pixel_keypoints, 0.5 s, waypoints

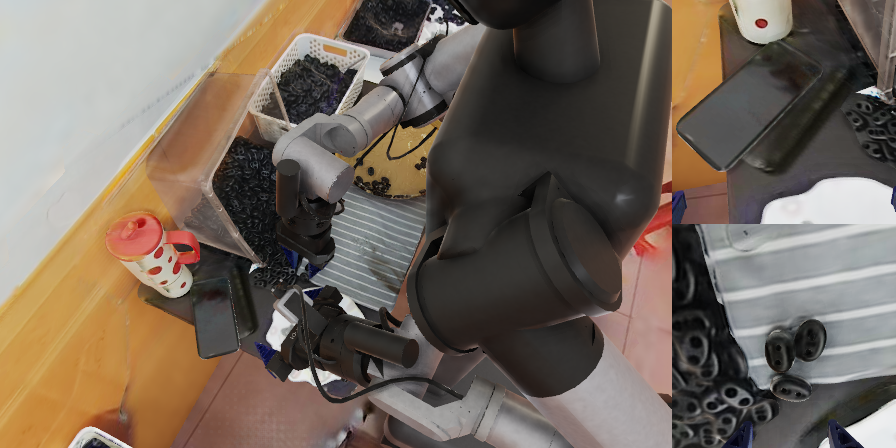R -66 92 922, -7 60 80, 83 48 -28, 38. L -100 165 789, -71 -11 70, 55 -70 45, 103. Camera 879, 0 -51 -86

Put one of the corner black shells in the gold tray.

R469528527456565525481589523
